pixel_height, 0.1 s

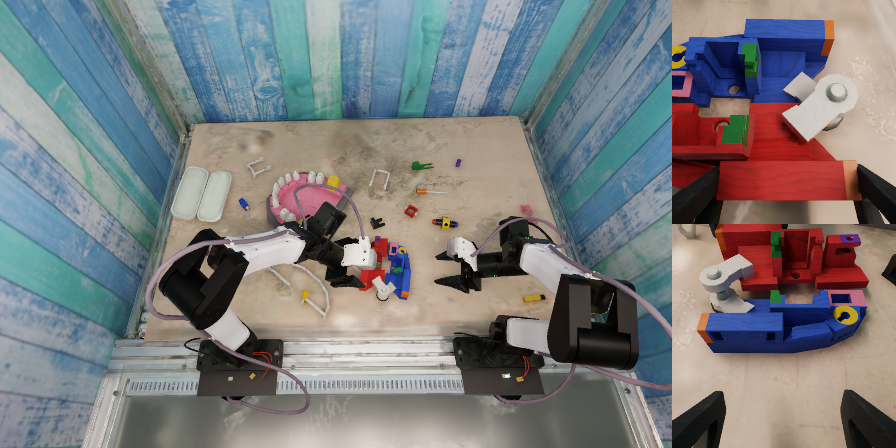R 240 856 365, -83 54 15, 18 1 98, 61. L 48 867 363, 69 72 -11, -15 0 -99, 68. Camera 924, -2 86 50, 100 2 0

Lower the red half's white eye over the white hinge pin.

R440269068500500500501 L362273051500500500459
